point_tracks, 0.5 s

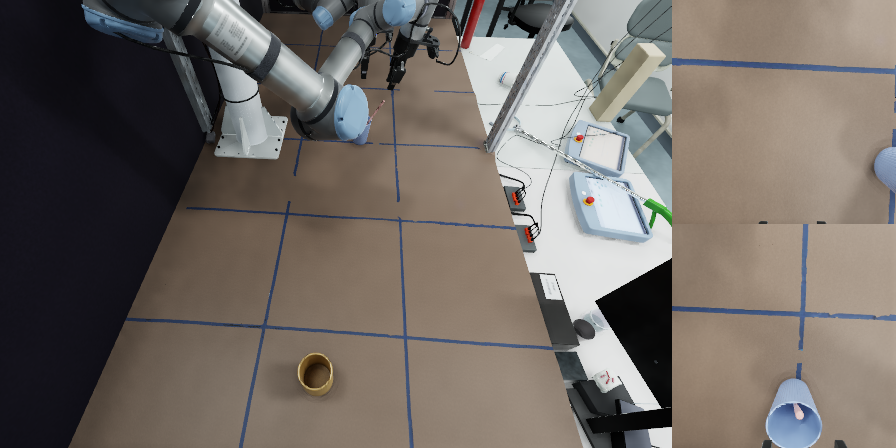R 194 -500 1131, -23 54 81, -3 83 -56, 45. L 114 -616 1305, -1 65 76, -7 76 -65, 36. Camera 913, 0 -57 -82
0: (404.3, 50.0, 1.034)
1: (389.9, 78.0, 1.150)
2: (391.1, 88.6, 1.113)
10: (366.1, 42.0, 1.214)
11: (363.7, 76.9, 1.287)
12: (363.8, 70.7, 1.324)

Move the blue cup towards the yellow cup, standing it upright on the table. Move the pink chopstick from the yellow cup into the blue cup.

done
